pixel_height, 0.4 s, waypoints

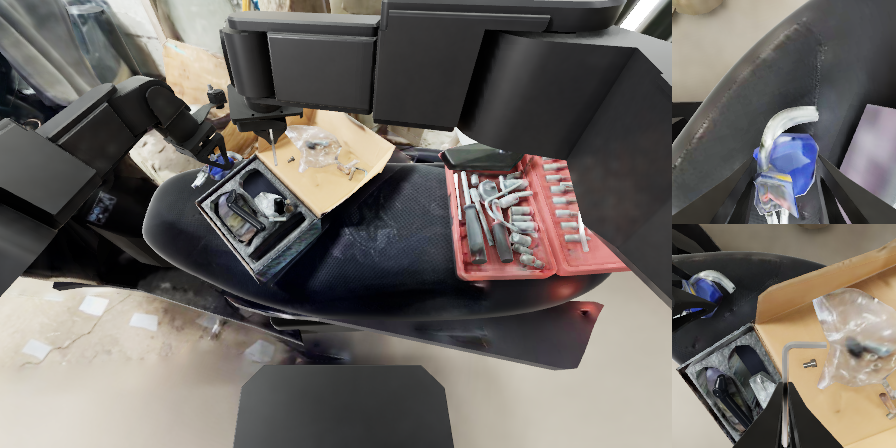R -108 371 386, -8 99 15, 98 5 21, 4. L -246 483 430, 34 94 1, 78 -28 -57, 46. Base. Camera 512, 0 87 50, 100 -1 0

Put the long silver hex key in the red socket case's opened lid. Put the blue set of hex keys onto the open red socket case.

R331131182503508496496 L204138099499500500494 B500500500
